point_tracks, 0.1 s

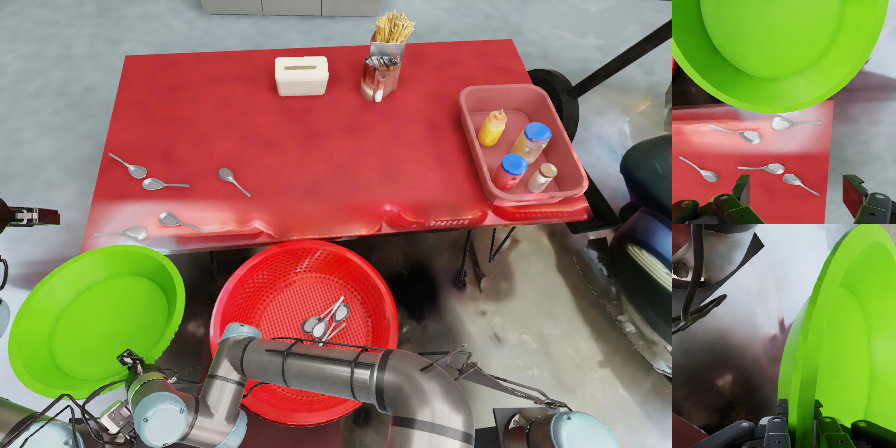R -441 313 912, -53 -1 85, -48 -82 -32, 18. L -581 -9 789, -5 4 100, -100 2 -5, 76. Camera 1078, 3 -49 -87
0: (146.0, 382.5, 0.811)
1: (143.8, 370.2, 0.918)
2: (132.9, 358.1, 0.906)
10: (-14.6, 215.6, 0.670)
11: (9.8, 220.0, 0.787)
12: (61.2, 219.0, 0.792)

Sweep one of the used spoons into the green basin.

0: (150.4, 385.3, 0.831)
1: (145.3, 370.3, 0.936)
2: (139.7, 364.1, 0.929)
10: (1.2, 214.0, 0.693)
11: (24.2, 218.5, 0.811)
12: (70.9, 217.6, 0.815)
